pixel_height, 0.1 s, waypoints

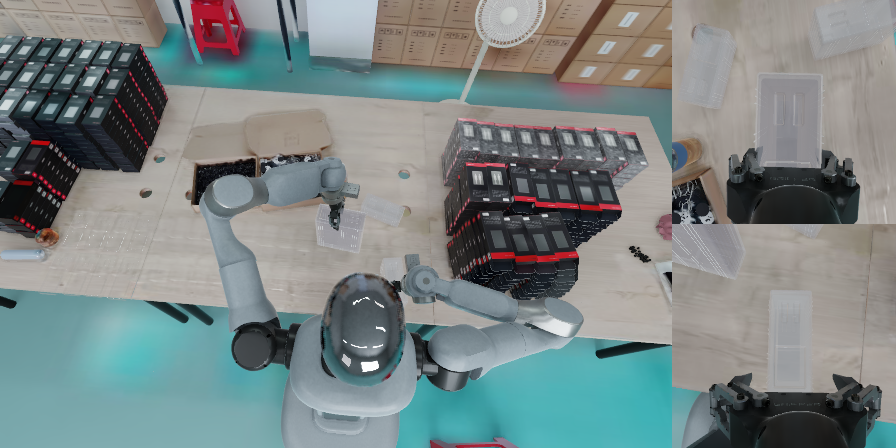R 245 1229 392, -1 97 25, 100 -1 7, 102. L 28 1179 635, 13 99 -1, -23 2 -97, 71. Camera 1395, 1 88 47, 100 -1 0

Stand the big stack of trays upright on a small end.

R400288166500500500500 L341221209499499501460
